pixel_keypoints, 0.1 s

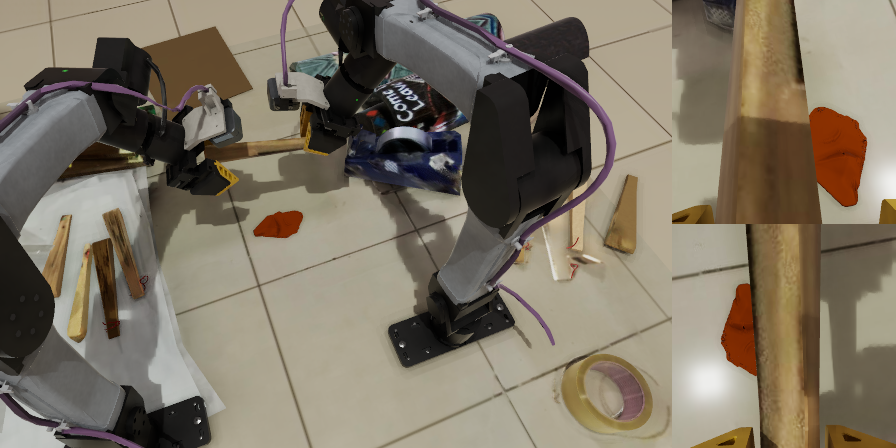R -43 -131 672, -55 51 66, -21 -85 49, 20. L -166 -95 666, 66 18 73, 20 90 -40, 54. Camera 697, -1 -50 -86

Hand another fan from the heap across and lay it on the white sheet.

R517291499474382507471367492 L317375476396430502389356472
